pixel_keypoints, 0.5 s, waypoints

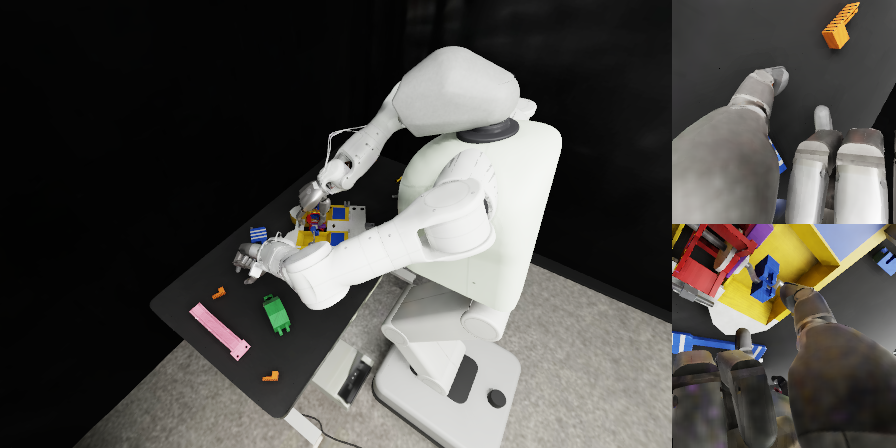R -88 -9 1128, -2 68 74, 100 3 0, 47, tips -51 -68 199, -48 -126 200, -24 -79 96, -4 -83 91, 16 -88 80. L -324 179 1040, -61 75 27, -63 -66 41, 40, tips -47 70 199, -46 121 199, -25 76 100, -5 79 94, 14 83 85. Camera 935, 0 -67 -74

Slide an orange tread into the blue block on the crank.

R475461500467496500487497500t500500500i500500500r500500500l500500500 L421554521393580497398596495t500500500i500500500r500500500
